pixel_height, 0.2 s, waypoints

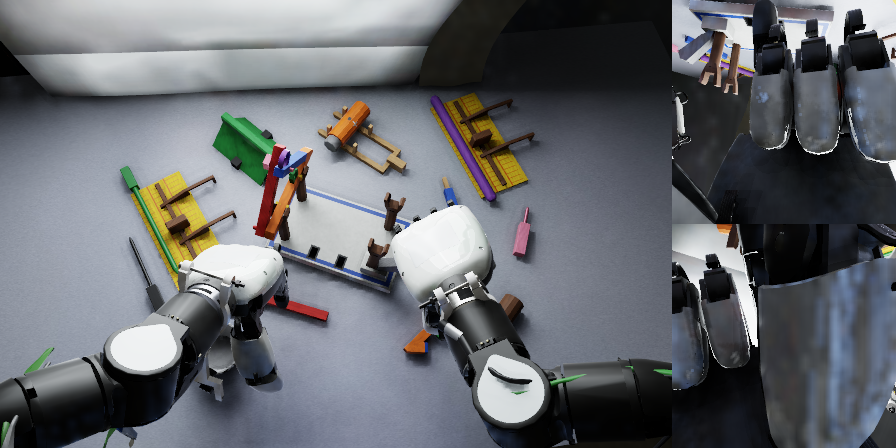R 114 643 192, -11 99 6, 17 8 -98, 23, tips 23 98 80, 27 52 86, 23 74 8, 40 72 -2, 58 70 -13. L -72 664 141, 65 72 -25, 1 31 95, 90, tips 31 -132 70, 34 -18 82, 15 -76 6, 30 -74 -6, 46 -72 -18. Camera 744, 0 92 40, 100 0 0

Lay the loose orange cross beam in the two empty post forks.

R431299098504487487507t500499500i500500500 L275337080500500500506t500500500i500500500
